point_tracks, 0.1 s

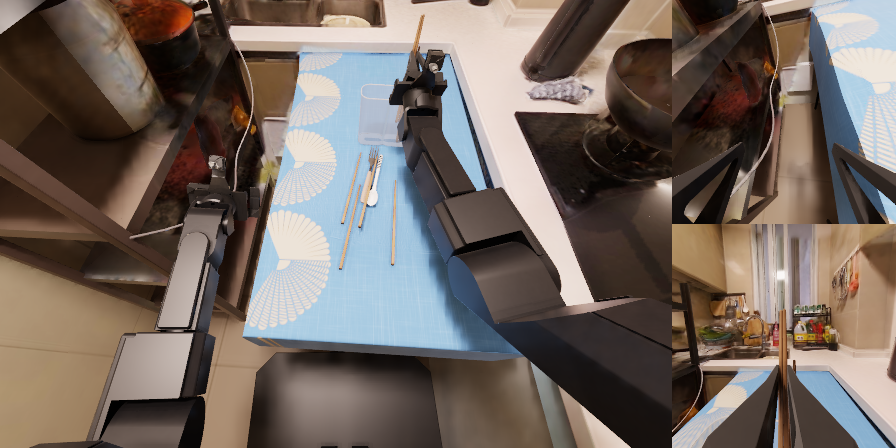R 165 -350 565, 0 -98 19, 100 0 4, 9. L -247 -80 640, -9 -47 88, 99 6 13, 99. Base. Camera 540, 0 -50 -86
0: (418.0, 109.0, 0.542)
1: (407.5, 57.6, 0.565)
2: (421.2, 58.0, 0.566)
10: (217.2, 212.2, 0.535)
11: (258.0, 192.2, 0.648)
12: (206.1, 188.5, 0.633)
base: (0.000, 0.000, 0.000)

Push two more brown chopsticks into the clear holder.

0: (416.4, 116.8, 0.557)
1: (407.0, 66.8, 0.581)
2: (418.8, 67.1, 0.581)
10: (217.2, 212.2, 0.535)
11: (257.9, 192.2, 0.648)
12: (206.0, 188.6, 0.633)
